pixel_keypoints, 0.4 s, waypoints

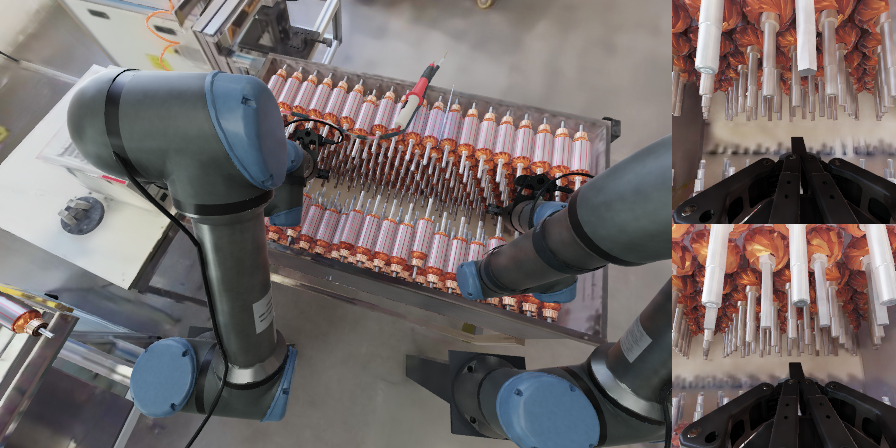R 461 -32 872, 17 -10 98, 96 26 -14, 0. L -69 -159 987, 15 -4 99, 96 26 -13, 0. Camera 862, -4 -35 -94

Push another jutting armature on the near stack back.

R680504489661496490665498491 L466428491
